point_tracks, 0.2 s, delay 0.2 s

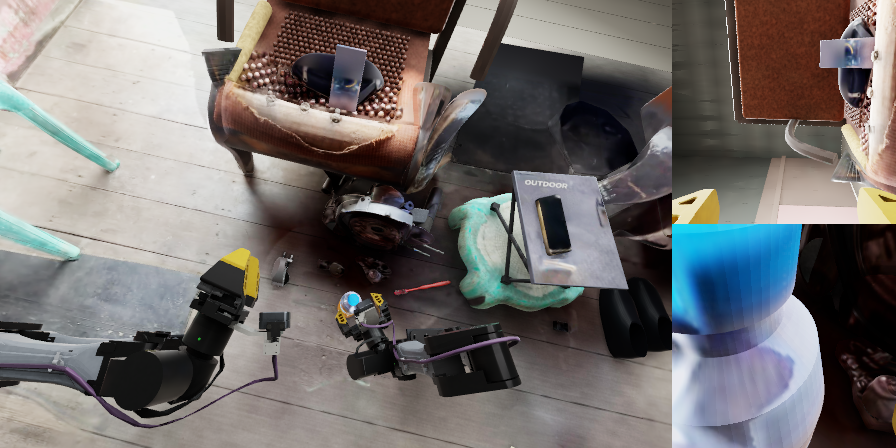R 62 233 883, -38 -65 66, 90 -42 11, 93. L -133 56 462, 40 -87 30, -6 30 95, 56. Camera 1057, 7 -36 -93
0: (376.9, 342.3, 0.804)
1: (339.7, 313.5, 0.877)
2: (374.7, 296.1, 0.890)
10: (206.5, 339.2, 0.427)
11: (253.0, 265.4, 0.498)
12: (242.1, 256.3, 0.426)

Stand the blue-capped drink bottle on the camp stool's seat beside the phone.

0: (373.0, 340.5, 0.805)
1: (334.5, 312.9, 0.871)
2: (369.2, 294.9, 0.893)
10: (206.5, 339.2, 0.427)
11: (253.0, 265.4, 0.499)
12: (242.1, 256.2, 0.426)
